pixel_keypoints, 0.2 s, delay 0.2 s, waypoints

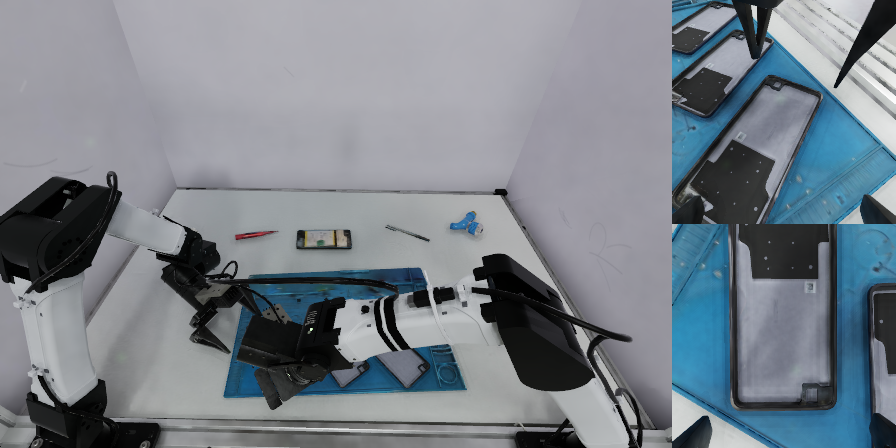R -79 277 625, -23 47 85, 82 -37 43, 94. L -194 219 681, 74 67 1, -49 56 -67, 94. Camera 656, 1 -76 -65

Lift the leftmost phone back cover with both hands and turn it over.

R468709499431744501484694499 L363601500388691501424627501
